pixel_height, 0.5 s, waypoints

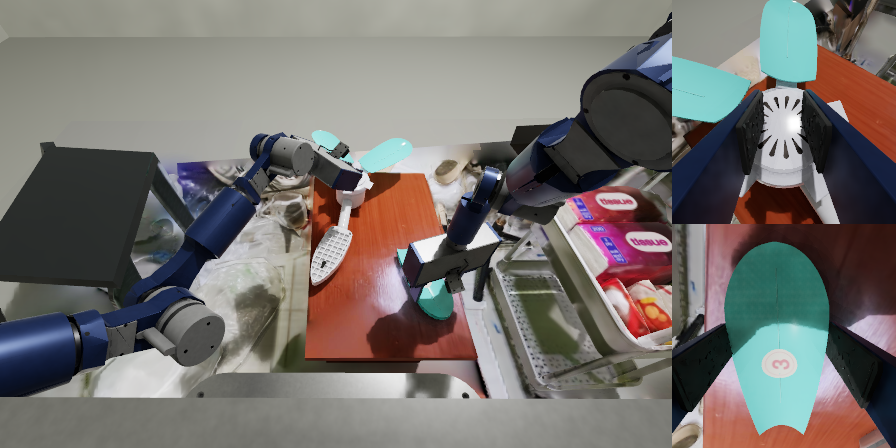R 207 607 323, 0 100 1, -95 1 -31, 73. L 43 530 607, 53 64 56, 71 2 -70, 28. Base. Camera 640, 0 77 63, 100 -1 0

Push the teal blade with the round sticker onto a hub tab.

R433287041500500500496 L351172105497501498501 B500500500
